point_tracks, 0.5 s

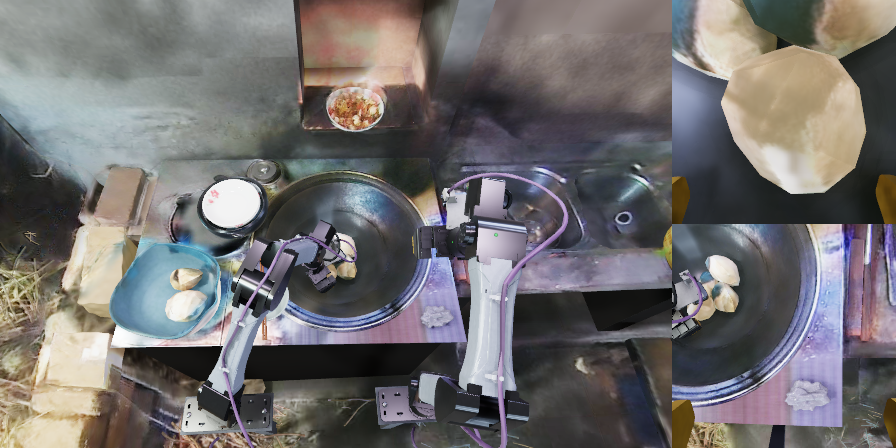R 231 41 782, -4 8 100, 100 -3 4, 93. L -60 157 1195, 4 40 92, 57 75 -35, 92. Camera 1157, 1 -52 -85
0: (468.1, 241.4, 0.663)
1: (419.2, 244.2, 0.780)
2: (471.9, 242.7, 0.785)
10: (313.6, 261.3, 1.085)
11: (326.9, 286.6, 1.175)
12: (307.9, 259.0, 1.214)

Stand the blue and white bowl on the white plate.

0: (468.2, 241.5, 0.663)
1: (419.3, 244.3, 0.780)
2: (472.1, 242.8, 0.784)
10: (306.4, 254.6, 0.997)
11: (325.3, 281.5, 1.086)
12: (299.2, 256.8, 1.125)
